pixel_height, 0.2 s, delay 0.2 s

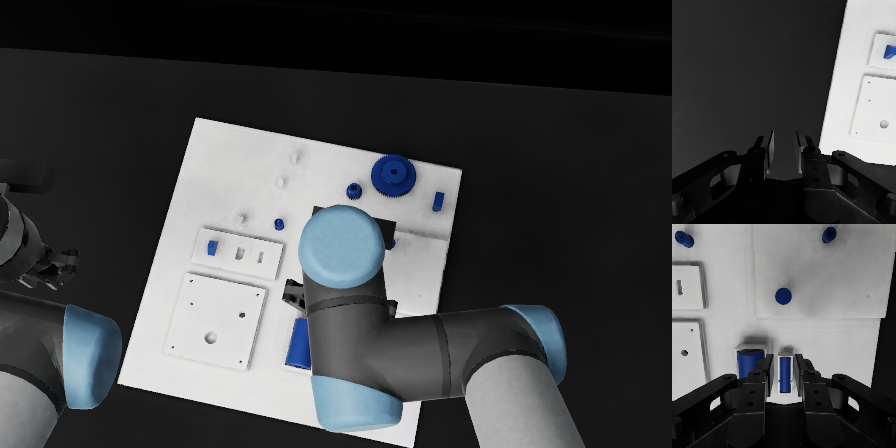R 4 982 220, 0 100 0, 98 0 -20, 20. L -336 904 248, 0 100 0, 100 0 -8, 21. Camera 1069, 0 95 32, 100 0 0

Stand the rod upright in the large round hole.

R349268082500500500511 L040276165
